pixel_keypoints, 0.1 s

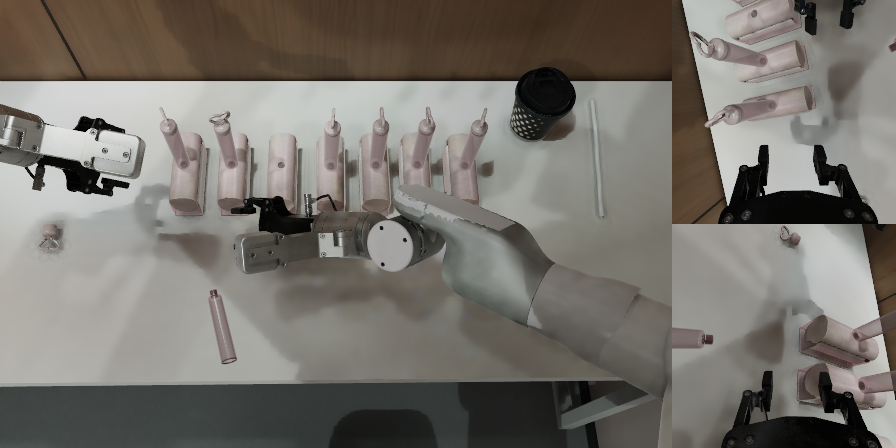R -125 7 875, -82 -4 58, -7 -98 -16, 43. L -272 -76 795, 39 9 92, -18 98 -2, 42. Camera 872, 2 -42 -91

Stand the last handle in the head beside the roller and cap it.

R472511485411546494399478487 L205397507269461511284386508
